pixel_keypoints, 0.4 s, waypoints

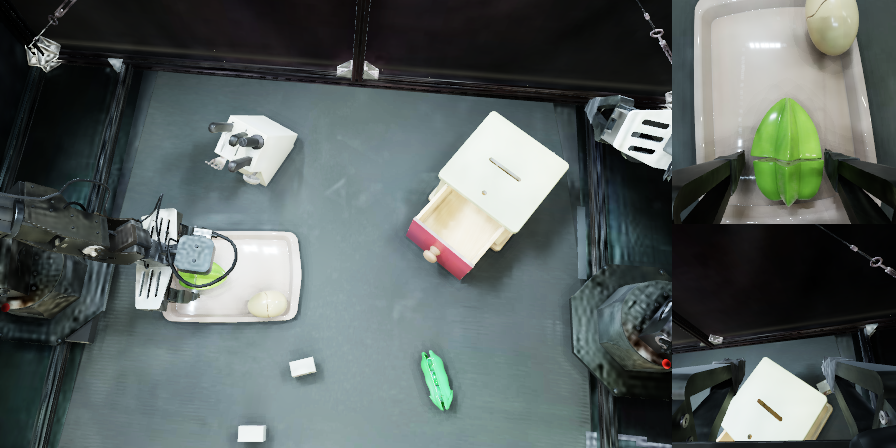R 353 -140 694, -16 -53 83, 95 14 28, 63. L -227 80 905, 42 31 85, -8 95 -30, 63. Camera 911, 1 -31 -95

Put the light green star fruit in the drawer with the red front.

R844393500 L308545500356612500365539500
